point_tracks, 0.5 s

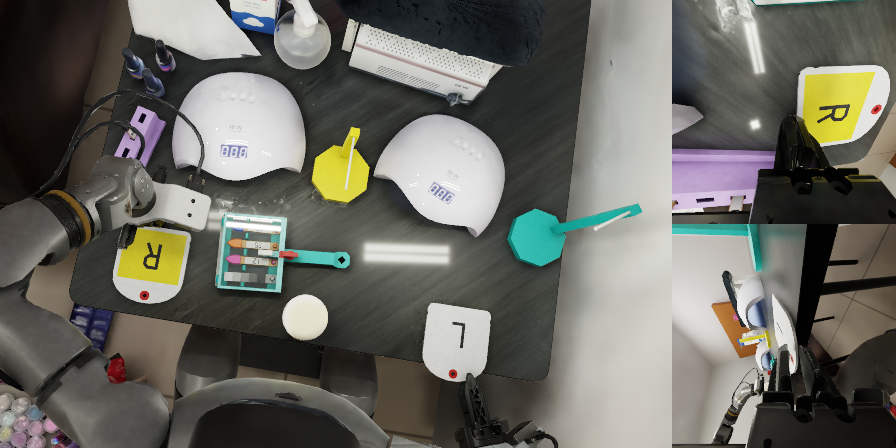R 199 238 855, -16 -90 41, -15 43 89, 11. L -262 -3 830, -5 28 96, -15 95 -28, 1. Camera 859, 11 -13 -99
0: (489.5, 467.7, 0.806)
1: (472.0, 380.1, 0.841)
2: (464.5, 383.9, 0.869)
10: (132.4, 195.0, 0.714)
11: (154.8, 228.6, 0.827)
12: (158.3, 214.8, 0.833)

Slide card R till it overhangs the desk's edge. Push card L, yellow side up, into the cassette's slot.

0: (489.0, 466.6, 0.807)
1: (470.8, 379.3, 0.842)
2: (463.3, 383.1, 0.869)
10: (127.0, 220.4, 0.712)
11: (149.9, 251.8, 0.823)
12: (153.6, 237.8, 0.830)
